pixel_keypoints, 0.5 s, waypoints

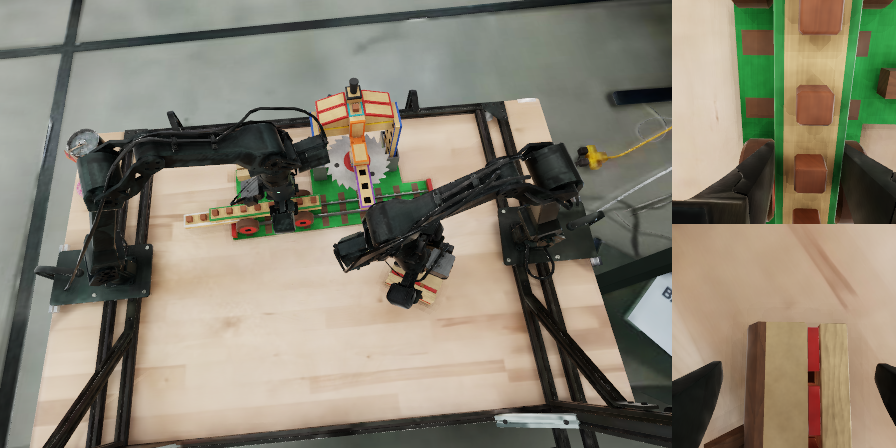R 185 110 812, 46 52 72, -44 84 -32, 79. L -113 -44 903, 2 37 93, -13 -92 37, 31. Camera 890, -2 -36 -93

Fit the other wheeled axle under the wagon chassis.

R570539500599546501579613499 L443436505451467498452479511
